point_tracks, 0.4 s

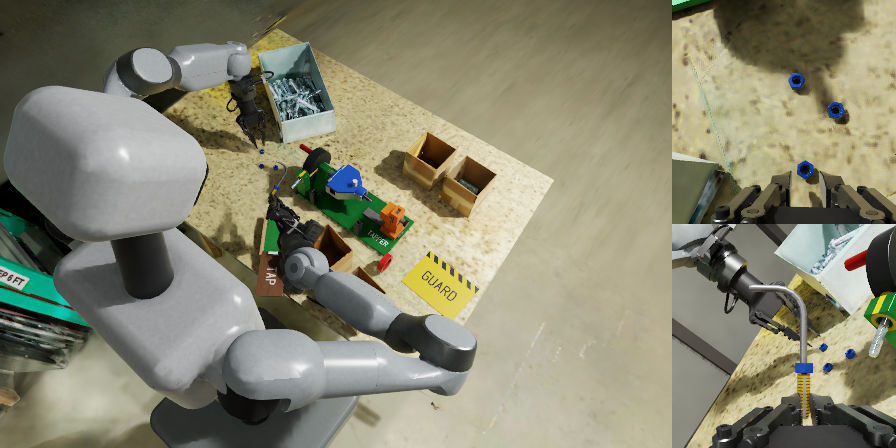R -174 -76 1231, -37 -59 72, 71 32 63, 10. L -248 -258 1459, 16 72 68, -85 45 -28, 25. Camera 1143, 0 -52 -85
0: (285.1, 221.8, 1.145)
1: (268.2, 194.3, 1.222)
2: (276.9, 198.2, 1.240)
10: (248.9, 111.9, 1.378)
11: (253.6, 147.5, 1.453)
12: (265.8, 141.9, 1.465)

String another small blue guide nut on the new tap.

0: (285.2, 221.8, 1.145)
1: (269.7, 194.9, 1.225)
2: (275.5, 197.6, 1.237)
10: (250.8, 117.6, 1.390)
11: (255.0, 152.7, 1.465)
12: (267.6, 147.0, 1.478)
